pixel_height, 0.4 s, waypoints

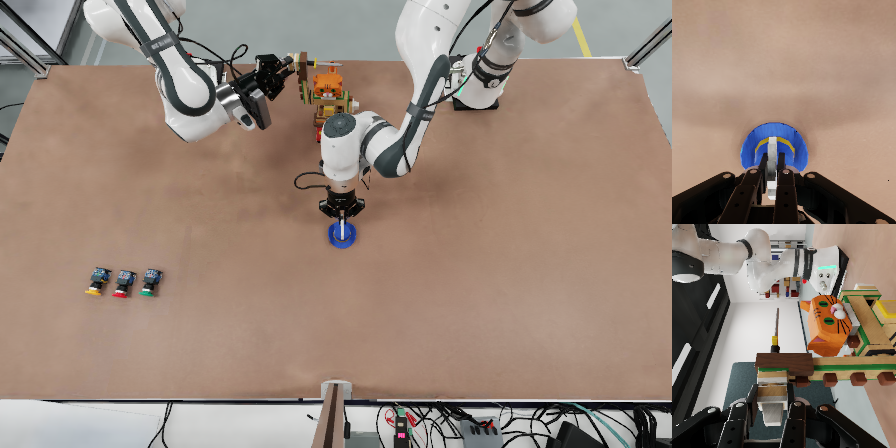R -144 642 694, 76 4 64, -3 100 -2, 31. L 0 867 320, 2 97 -25, 100 -1 3, 13. Camera 928, -2 94 33, 100 2 0

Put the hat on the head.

R289065287500500500469 L342221056500498501487
